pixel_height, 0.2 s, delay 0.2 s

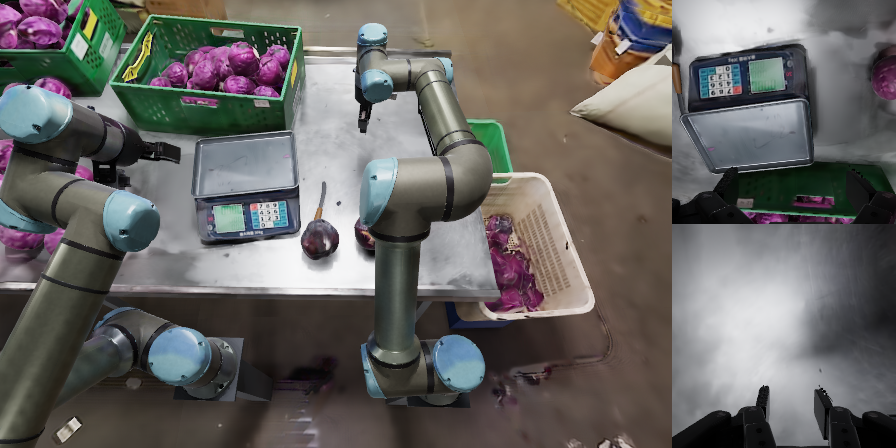R 90 861 844, 0 100 0, -20 0 -98, 40. L -390 609 501, 3 87 48, -100 1 4, 88. Camera 1032, 0 87 48, 100 0 0

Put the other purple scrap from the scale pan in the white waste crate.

R310136174500465500501
